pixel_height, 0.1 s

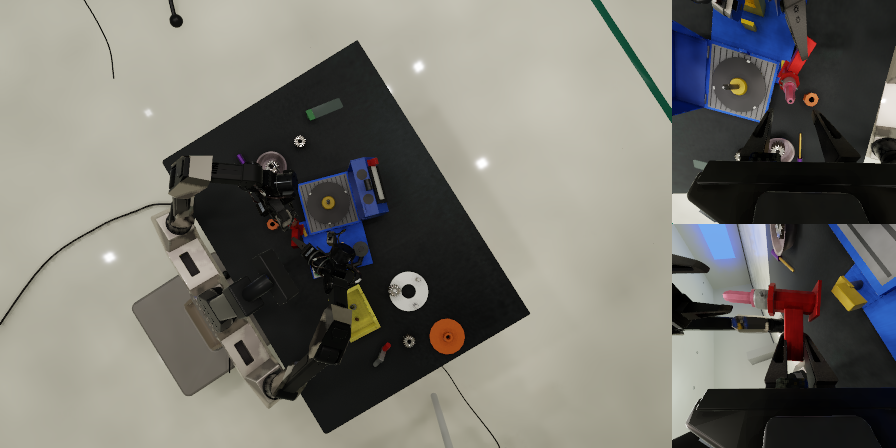R -140 1348 19, -72 36 60, 22 93 -29, 22. L -170 1265 110, 21 91 -37, -86 0 -51, 57. Camera 1459, 0 100 6, 100 0 0

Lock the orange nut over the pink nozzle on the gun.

R296241110500500500478 L276211179509505505501
